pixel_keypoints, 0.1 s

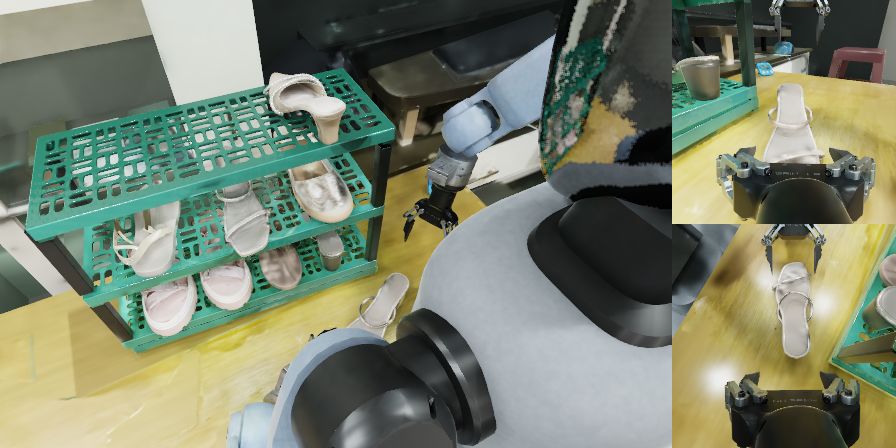R 195 57 912, -17 80 58, -78 -47 41, 83. L 40 261 894, 59 -30 75, 78 47 -42, 99. Camera 887, 0 -66 -75

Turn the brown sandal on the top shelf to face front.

R602473500606556499565520502 L492709516547690513502640515
